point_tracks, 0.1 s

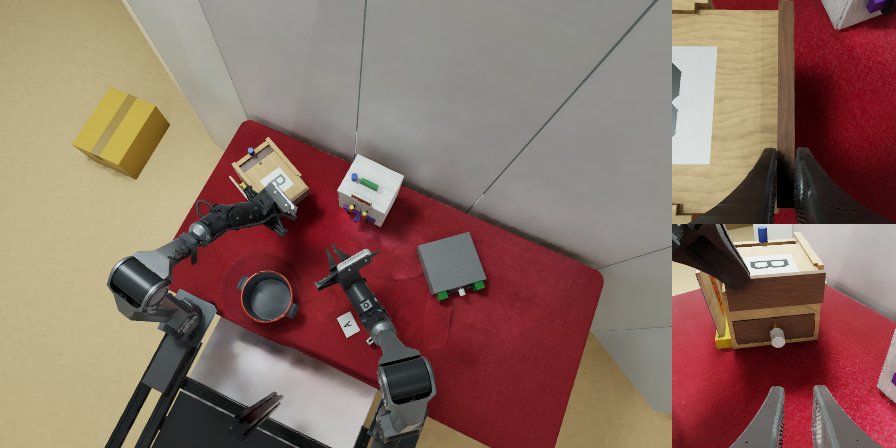R -13 70 1164, -48 -71 51, 86 -49 12, 12. L -152 -44 1207, 45 -13 88, 64 74 -22, 8. Camera 1290, -1 -27 -96
0: (353.8, 285.5, 1.103)
1: (326.1, 253.3, 1.162)
2: (336.5, 247.2, 1.166)
10: (254.3, 213.0, 1.102)
11: (284.2, 211.9, 1.204)
12: (277.9, 204.5, 1.210)

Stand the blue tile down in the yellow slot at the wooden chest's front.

0: (353.8, 285.4, 1.103)
1: (326.2, 253.0, 1.162)
2: (336.3, 247.2, 1.166)
10: (255.3, 211.8, 1.103)
11: (284.0, 209.9, 1.207)
12: (279.6, 204.7, 1.211)
